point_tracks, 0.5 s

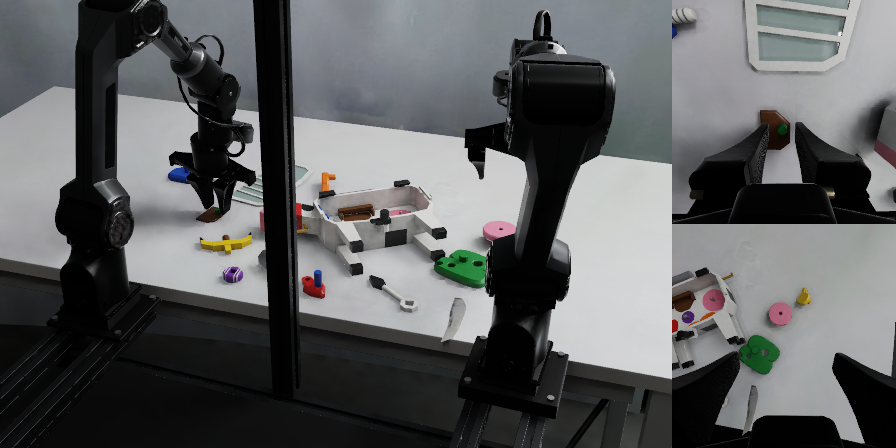R 267 -78 1289, 7 54 84, 99 6 -12, 100. L -206 -38 1534, 4 82 57, 88 24 -41, 27. Camera 740, 0 -87 -49
0: (528.4, 117.0, 1.188)
1: (477.8, 168.0, 1.296)
2: (561.3, 172.3, 1.281)
10: (208.6, 142.1, 1.465)
11: (228.4, 205.5, 1.525)
12: (206.0, 199.2, 1.544)

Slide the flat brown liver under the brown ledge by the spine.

0: (528.4, 117.0, 1.188)
1: (477.8, 168.1, 1.296)
2: (561.3, 172.4, 1.281)
10: (209.2, 144.6, 1.468)
11: (228.7, 208.2, 1.526)
12: (205.9, 201.9, 1.545)
